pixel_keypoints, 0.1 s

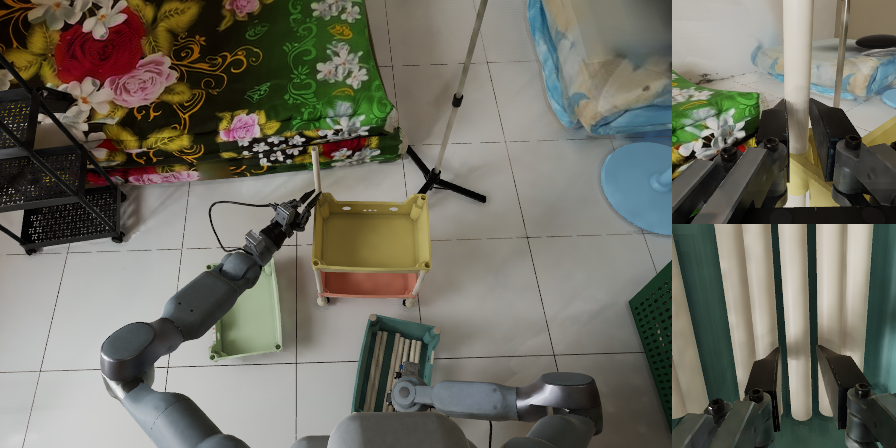R 189 539 1408, 2 42 91, 98 18 -11, 25. L -52 -85 1271, 65 -70 31, 76 58 -28, 14. Camera 1532, -2 -42 -91

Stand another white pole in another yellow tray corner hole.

R567764503553765503571771503 L451499500484456502478450498
